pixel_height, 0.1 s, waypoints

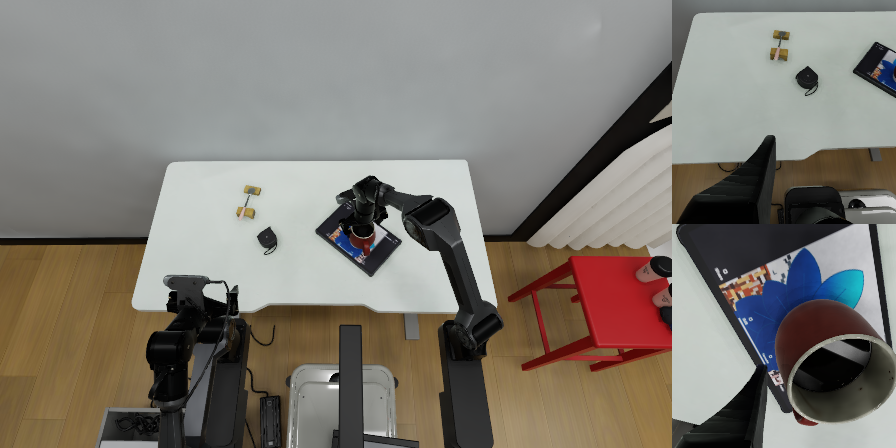R 84 1096 560, 1 100 -3, 91 0 42, 100. L -289 863 276, 6 68 73, 100 -4 -4, 100. Camera 1196, 0 89 46, 100 0 0

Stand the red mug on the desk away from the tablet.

R363231075502501500500
